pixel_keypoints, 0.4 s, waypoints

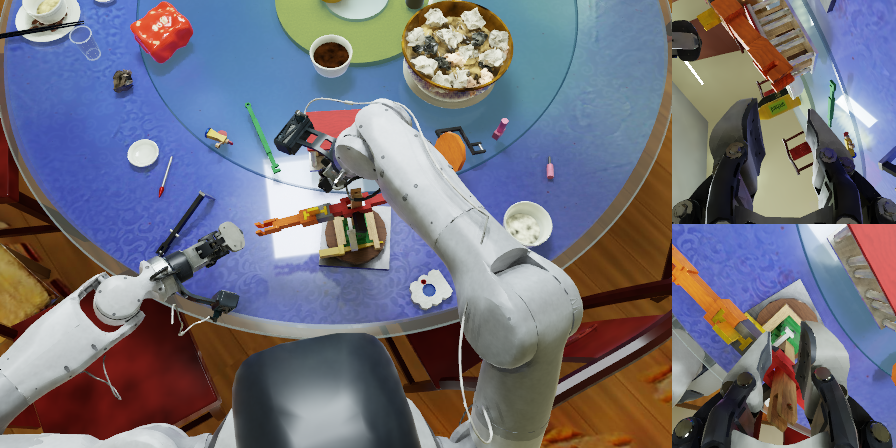R -15 -89 1000, -30 13 94, 56 -78 29, 19. L -195 25 1035, 75 -44 50, -39 31 87, 34. Camera 1139, -1 -36 -93

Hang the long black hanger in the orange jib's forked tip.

R513407500486444499499416501 L327511495376500516391493520
